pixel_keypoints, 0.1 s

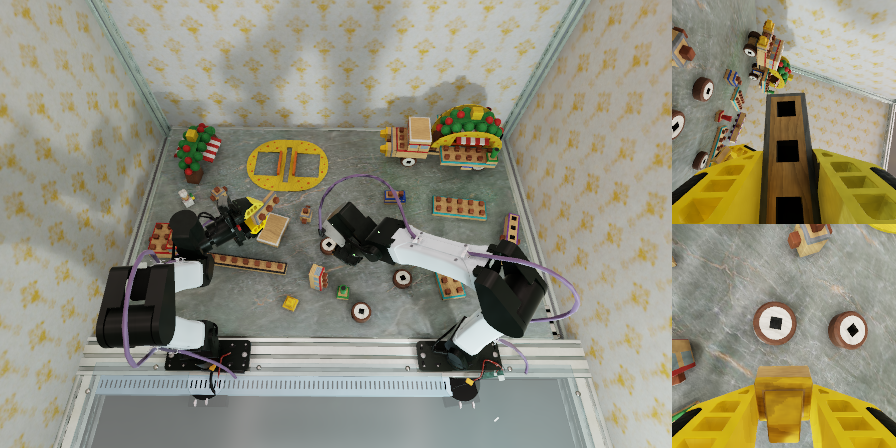R 25 53 952, -27 6 96, 54 -82 20, 31. L -186 -33 908, 81 -49 32, -17 -73 -66, 31. Camera 954, 1 -49 -87

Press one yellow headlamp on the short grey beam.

R524528457501519462505509451 L381516500424475511426484489
